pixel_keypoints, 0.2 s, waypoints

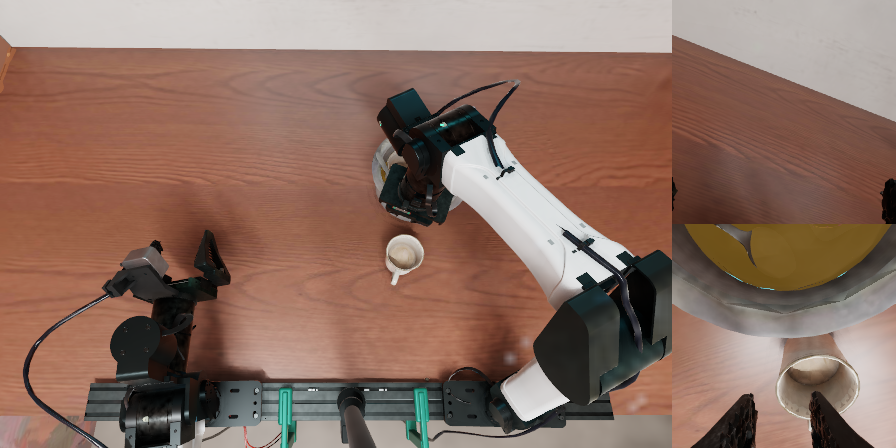R 118 -19 690, -5 32 95, 93 36 -8, 27. L -240 31 636, -4 -89 46, 94 -19 -29, 95. Camera 785, 1 -32 -95

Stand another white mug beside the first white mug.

R596407508564436512589462508 L336643500379519500318538500
